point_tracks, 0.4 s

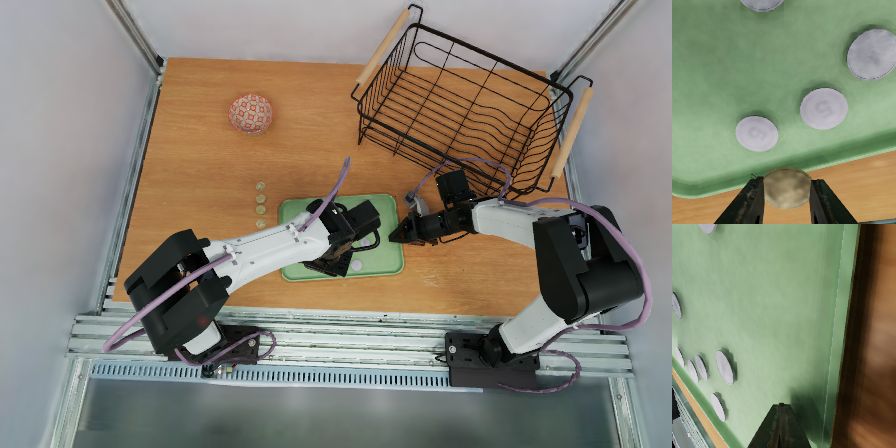R 139 33 842, -75 27 61, 66 19 73, 0. L -26 90 778, -7 35 94, 95 30 -4, 22. Camera 823, 1 -31 -95
0: (439.2, 224.5, 0.770)
1: (391.0, 237.0, 0.835)
2: (395.4, 238.4, 0.850)
10: (326.7, 249.5, 0.666)
11: (333.4, 267.3, 0.777)
12: (315.4, 261.5, 0.779)

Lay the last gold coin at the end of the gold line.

0: (439.4, 225.5, 0.773)
1: (392.5, 238.1, 0.843)
2: (397.2, 239.4, 0.857)
10: (257.4, 259.5, 0.652)
11: (275.3, 274.3, 0.765)
12: (260.6, 268.7, 0.768)
